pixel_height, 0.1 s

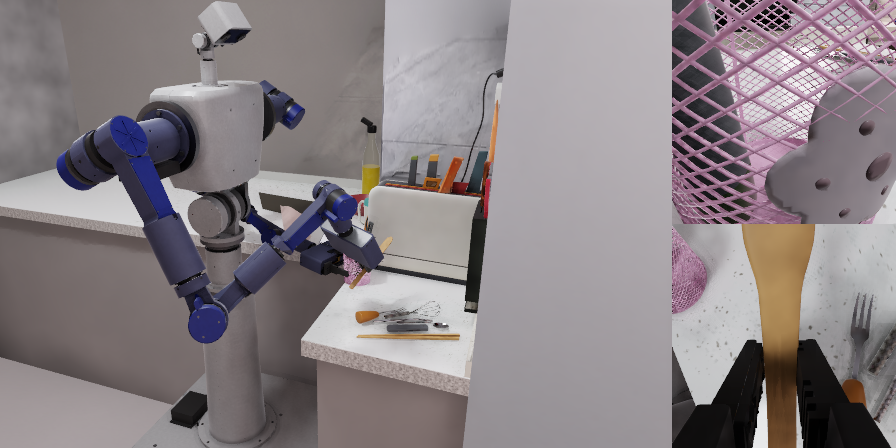R 76 548 1183, 36 83 43, 67 9 -74, 12. L 53 633 1356, 76 8 -64, -64 -1 -77, 81. Camera 670, 0 34 94, 100 0 0

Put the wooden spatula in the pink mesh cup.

R364250144516490484496 L354268037500500500493
